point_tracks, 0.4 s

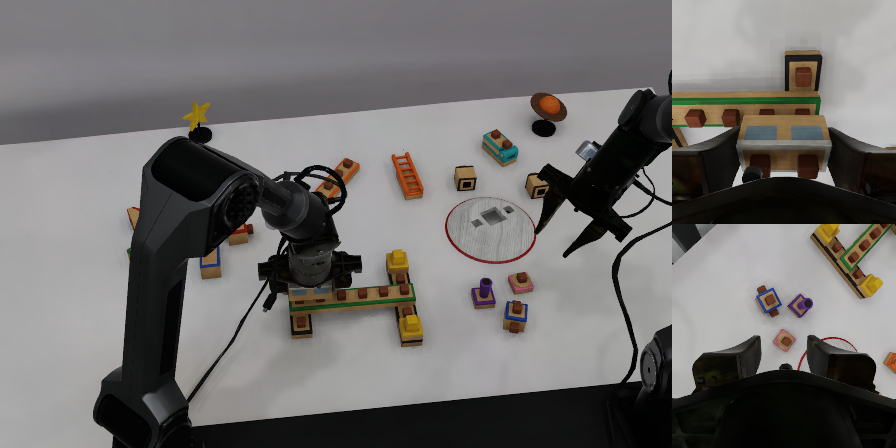R 315 18 1207, -39 69 61, -74 -63 24, 44. L -39 88 1249, -3 39 92, -100 7 -6, 63. Camera 1047, 0 -68 -73
0: (606.0, 175.4, 1.134)
1: (575.0, 250.6, 1.200)
2: (539.3, 222.3, 1.215)
10: (309.7, 254.8, 1.139)
11: (281.4, 285.7, 1.247)
12: (337.7, 281.4, 1.252)

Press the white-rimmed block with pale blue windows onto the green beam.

0: (605.9, 175.3, 1.134)
1: (575.1, 250.6, 1.200)
2: (539.2, 222.2, 1.215)
10: (308.8, 257.8, 1.143)
11: (294.5, 287.8, 1.252)
12: (322.7, 285.6, 1.255)
